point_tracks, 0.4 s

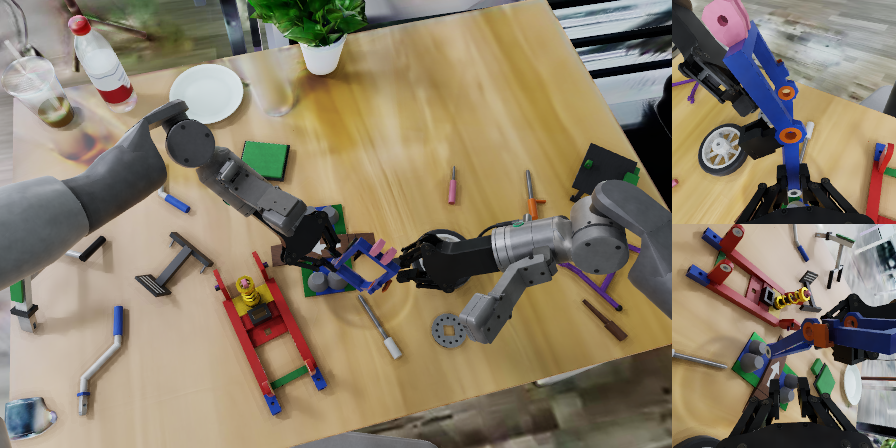R 90 65 735, -84 21 51, -47 -74 -47, 17. L -1 55 751, 73 61 29, -59 79 -16, 11. Camera 878, 0 -43 -90
0: (484.1, 255.2, 0.674)
1: (405.7, 279.4, 0.744)
2: (394.8, 260.9, 0.726)
10: (270.4, 210.1, 0.716)
11: (328.5, 270.8, 0.749)
12: (341.4, 253.4, 0.754)

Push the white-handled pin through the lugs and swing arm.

0: (472.1, 263.4, 0.671)
1: (395.5, 286.7, 0.743)
2: (383.8, 268.4, 0.725)
10: (230.4, 263.6, 0.734)
11: (304.1, 306.6, 0.746)
12: (309.0, 294.5, 0.756)
